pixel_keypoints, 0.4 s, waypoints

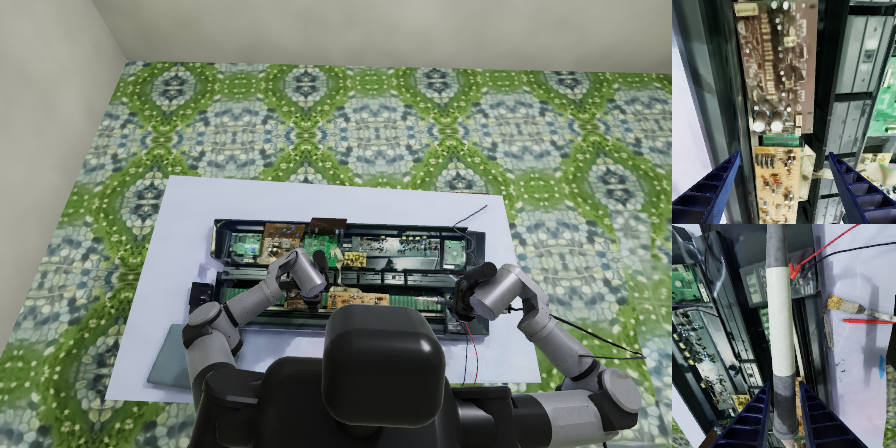R 334 231 1074, -1 31 95, -21 93 -31, 26. L -59 233 1230, 4 39 92, 4 -92 39, 81. Camera 1318, 0 -46 -89

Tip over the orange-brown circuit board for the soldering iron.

R628611500614614496614623504 L494593496500581497498631494
